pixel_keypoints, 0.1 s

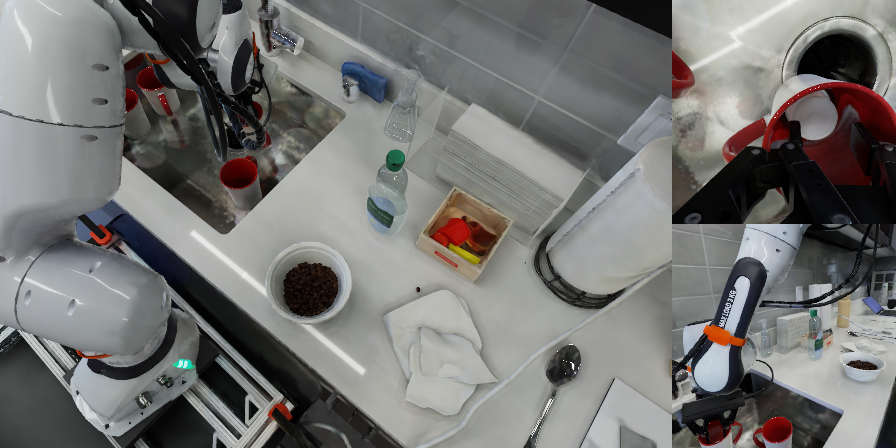R -229 -273 1144, -6 40 91, -45 -83 34, 41. Camera 822, 1 -45 -90

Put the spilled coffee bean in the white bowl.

R402283469413345473405322471
